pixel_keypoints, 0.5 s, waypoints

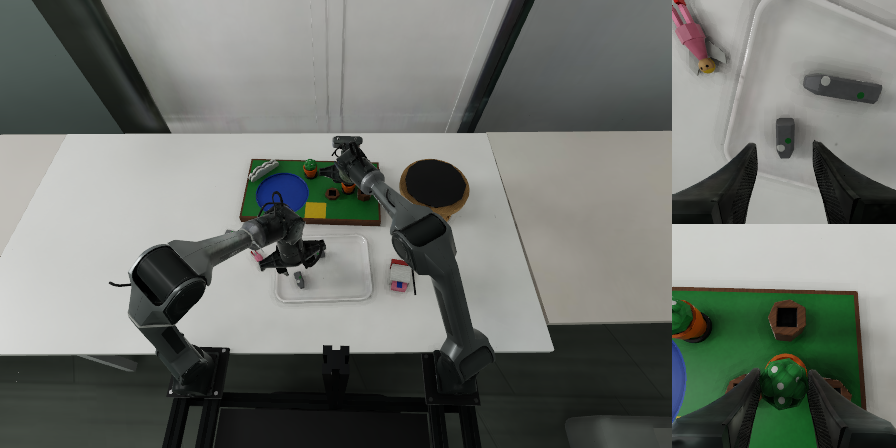R 37 -140 1026, 0 1 100, 100 3 0, 38. L -105 110 908, 0 52 86, 93 -31 19, 45. Camera 907, 0 -52 -86

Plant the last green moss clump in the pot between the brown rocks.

R514421516506431514519431514 L455531500471558499449569501
